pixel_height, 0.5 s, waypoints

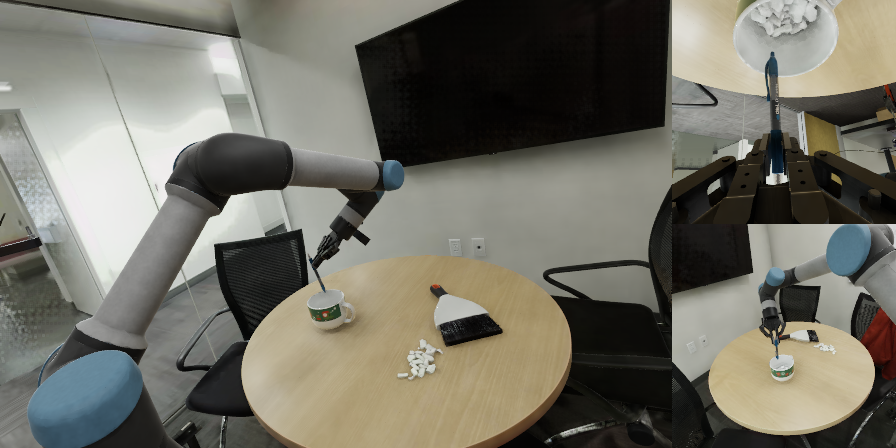R -141 347 939, -77 61 -19, 25 1 -97, 10. Camera 559, -6 25 97, 97 23 0

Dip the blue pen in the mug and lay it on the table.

R294267193529490425490
